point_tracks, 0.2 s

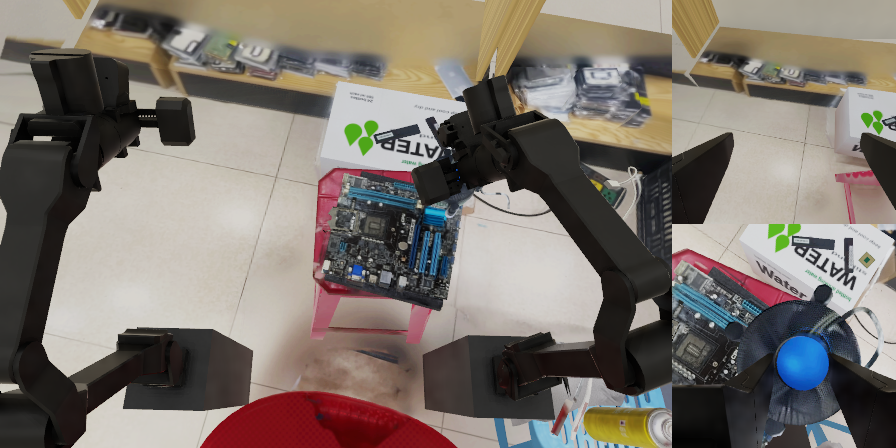R 204 -84 772, -13 2 99, 93 -34 13, 32. L -288 -173 664, 0 -49 87, 100 2 2, 86. Camera 840, 1 -35 -94
0: (486.9, 164.3, 0.653)
1: (440.8, 180.1, 0.768)
2: (468.0, 170.2, 0.775)
10: (105.8, 132.8, 0.559)
11: (177.7, 108.3, 0.665)
12: (105.8, 106.5, 0.663)

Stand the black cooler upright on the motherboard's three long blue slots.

0: (478.8, 198.6, 0.634)
1: (440.3, 206.1, 0.751)
2: (450.8, 201.7, 0.754)
10: (105.8, 132.8, 0.559)
11: (177.9, 108.3, 0.665)
12: (106.0, 106.5, 0.663)
